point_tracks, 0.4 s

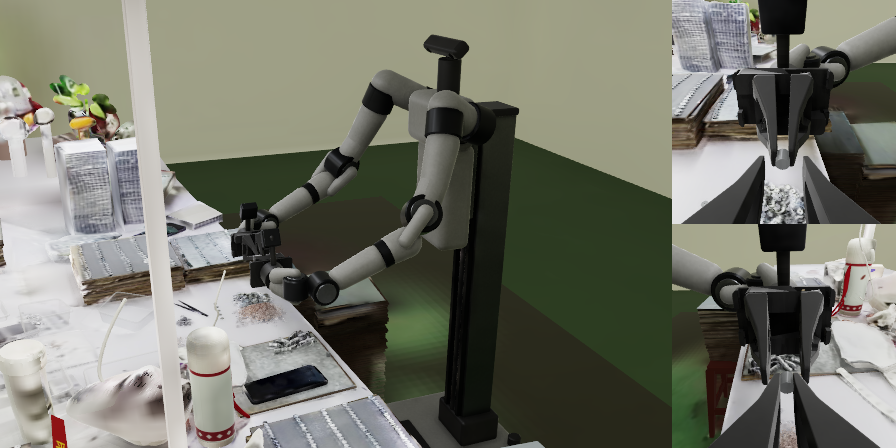R -192 78 1830, 35 32 -88, -94 12 -33, 8. L -182 87 1806, -34 -31 89, 94 -11 32, 23. Camera 845, 0 -94 -34
0: (247.3, 238.7, 1.935)
1: (264.5, 254.4, 1.834)
2: (253.7, 255.9, 1.825)
10: (275.3, 277.6, 1.700)
11: (270.7, 258.0, 1.813)
12: (253.7, 260.3, 1.799)

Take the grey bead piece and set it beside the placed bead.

0: (242.6, 220.5, 1.996)
1: (258.6, 241.1, 1.902)
2: (249.1, 242.4, 1.894)
10: (277.2, 279.6, 1.687)
11: (272.4, 259.9, 1.801)
12: (255.1, 262.2, 1.786)
